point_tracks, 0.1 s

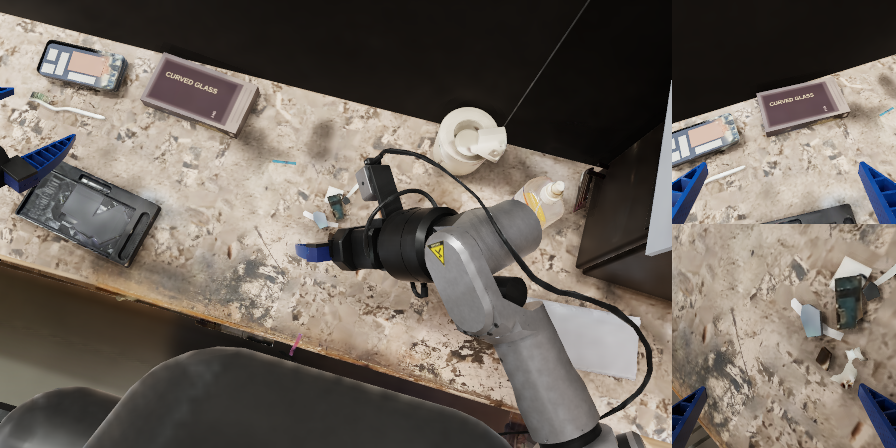R -5 32 859, -56 0 83, 83 -9 56, 102. L -372 -129 727, 50 -48 72, 80 57 -17, 102. Camera 905, 0 -25 -97
0: (383.8, 248.6, 0.759)
1: (296.0, 250.5, 0.825)
2: (365.8, 241.2, 0.892)
10: (-61.2, 158.8, 0.641)
11: (70.4, 147.0, 0.717)
12: (-0.2, 93.2, 0.738)

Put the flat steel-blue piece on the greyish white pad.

0: (350.6, 236.5, 0.759)
1: (276.6, 249.0, 0.843)
2: (351.3, 231.0, 0.894)
